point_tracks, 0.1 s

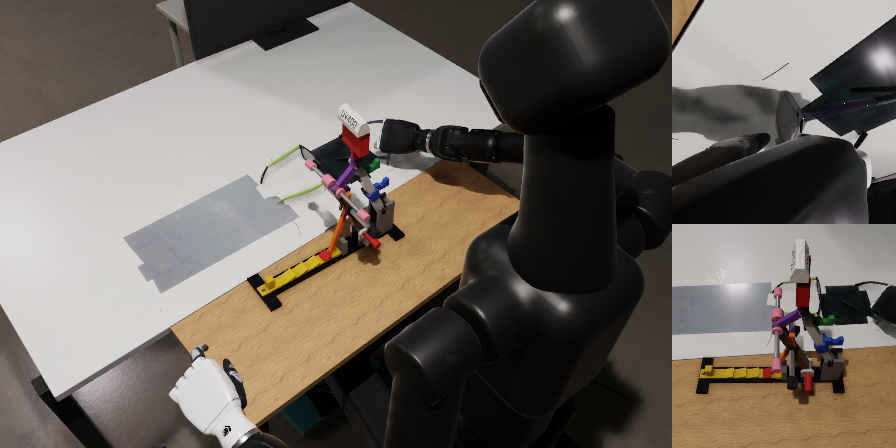R 131 -188 1577, -15 19 97, -98 -13 -12, 26, tips -31 85 170, -32 134 177, -33 99 117, -52 101 114, -69 103 109. L -192 209 1017, -13 -31 94, -73 -61 -30, 31, tips -7 85 173, -7 137 185, 6 98 122, 25 101 123, 44 103 122. Camera 1054, 0 -68 -74
0: (401.0, 132.3, 1.460)
1: (398.0, 149.4, 1.580)
2: (380.0, 146.7, 1.574)
3: (-0.031, 0.085, 0.170)
4: (-0.032, 0.134, 0.177)
5: (-0.033, 0.099, 0.117)
6: (-0.052, 0.101, 0.114)
7: (-0.069, 0.103, 0.109)
10: (211.6, 397.8, 0.904)
11: (202.7, 346.3, 1.010)
12: (227.9, 364.1, 1.025)
13: (-0.007, 0.085, 0.173)
14: (-0.007, 0.137, 0.185)
15: (0.006, 0.098, 0.122)
16: (0.025, 0.101, 0.123)
17: (0.044, 0.103, 0.122)

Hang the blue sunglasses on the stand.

0: (401.0, 132.3, 1.460)
1: (397.5, 149.4, 1.579)
2: (380.6, 146.8, 1.574)
4: (-0.032, 0.133, 0.176)
10: (211.6, 397.8, 0.904)
11: (202.4, 346.0, 1.009)
12: (228.4, 364.3, 1.025)
13: (-0.007, 0.086, 0.173)
